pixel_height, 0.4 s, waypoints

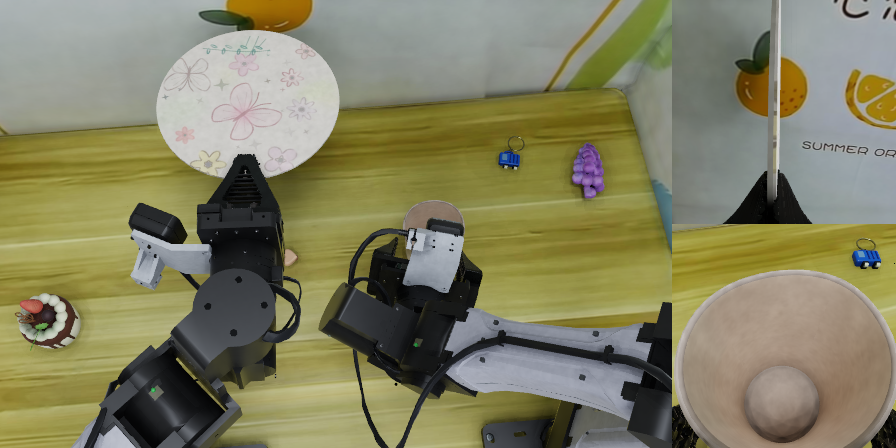R 115 773 263, 20 54 81, 97 -3 -22, 82. L -85 545 272, -4 8 100, 0 -100 8, 3. Camera 834, 0 93 36, 100 0 0

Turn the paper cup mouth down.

R428242048509500500501 L245167289500500500497
